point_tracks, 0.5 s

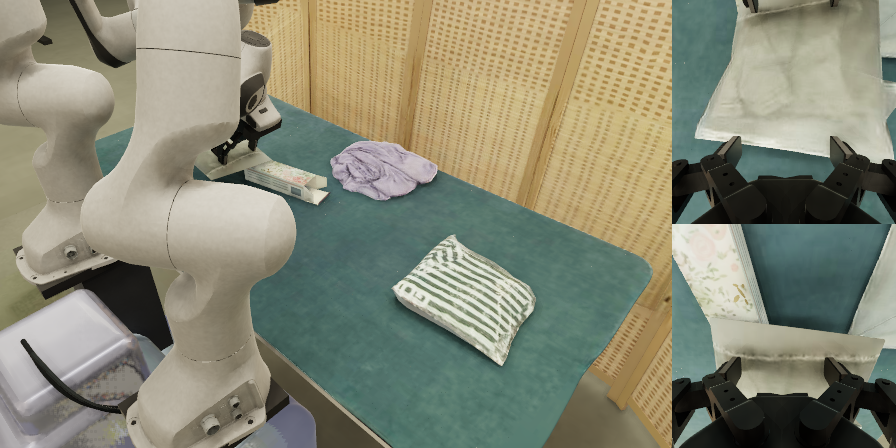R -243 -172 1231, -25 59 77, -67 47 -58, 85. L -358 -261 1307, 27 82 51, -67 53 -52, 85. Camera 721, 0 -78 -62
0: (242.6, 117.7, 1.139)
1: (253.8, 146.3, 1.261)
2: (220.6, 162.8, 1.201)
10: (180.0, 80.0, 1.246)
11: (182.9, 133.1, 1.280)
12: (215.3, 115.8, 1.334)

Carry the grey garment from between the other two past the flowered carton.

0: (225.1, 103.6, 1.212)
1: (237.4, 132.0, 1.335)
2: (204.8, 146.5, 1.275)
10: (175.3, 80.1, 1.312)
11: (176.1, 130.6, 1.336)
12: (208.2, 116.5, 1.394)
